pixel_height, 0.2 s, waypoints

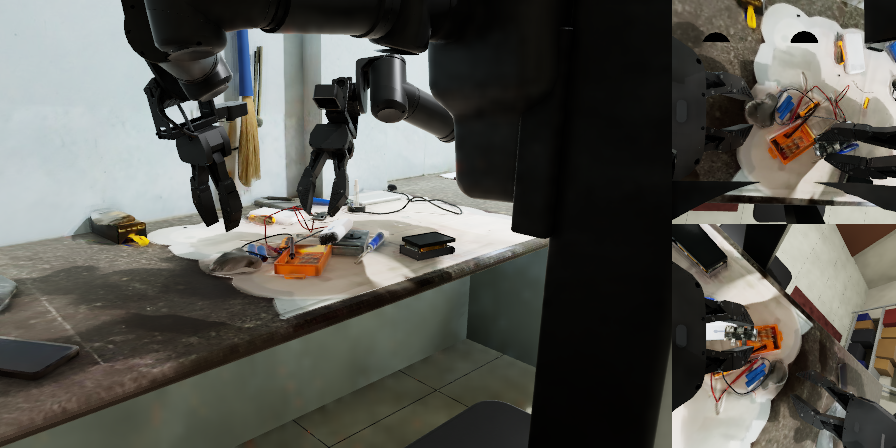R -33 252 1077, -17 84 -52, -95 0 31, 42. L -208 256 991, 13 98 16, 76 1 -65, 51. Camera 351, 0 25 97, 100 0 0

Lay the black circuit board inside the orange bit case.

R311211099500500500493 L218222095500501500499
